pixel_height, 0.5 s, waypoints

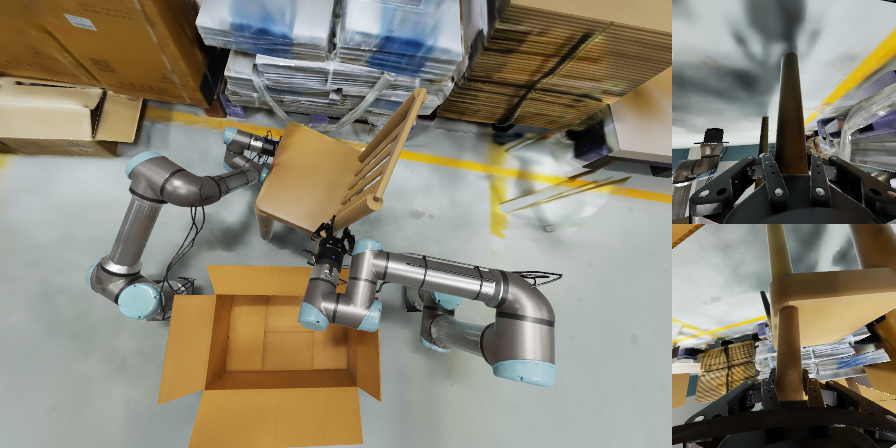R 102 797 219, 26 36 90, -93 -16 33, 43. L -53 1153 634, 94 35 -5, 8 -7 99, 47. Camera 1330, 11 96 26, 99 -11 0

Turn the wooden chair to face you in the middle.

R351217536501480501460 L289158183501480499460
